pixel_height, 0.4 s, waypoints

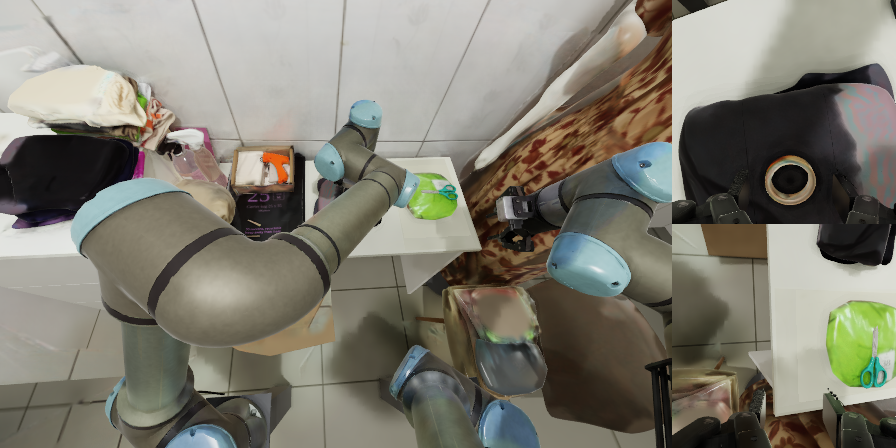R 392 535 280, -2 96 26, -2 -26 96, 46. L 81 710 489, -1 100 0, -96 -1 28, 65. Camera 798, 3 89 46, 100 -3 0

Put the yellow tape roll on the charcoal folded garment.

R494227263500500500499 L354189105501500500501
